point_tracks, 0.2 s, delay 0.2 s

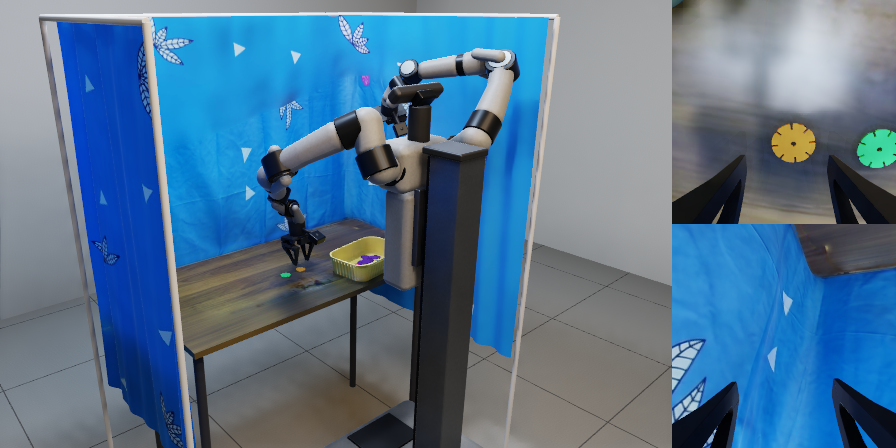R 174 -324 2012, 0 51 86, -92 33 -20, 59. L -117 119 1973, 9 96 28, -67 27 -69, 52. Camera 824, 0 -94 -34
0: (389.9, 104.4, 1.909)
1: (397.5, 125.2, 2.020)
2: (376.6, 132.1, 2.004)
10: (296.9, 225.2, 1.940)
11: (293.1, 262.9, 1.949)
12: (308.4, 256.3, 1.998)

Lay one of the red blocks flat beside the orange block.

0: (390.0, 104.4, 1.909)
1: (397.7, 125.1, 2.020)
2: (376.4, 132.1, 2.004)
10: (296.1, 217.1, 1.930)
11: (291.6, 255.1, 1.937)
12: (307.4, 248.7, 1.988)
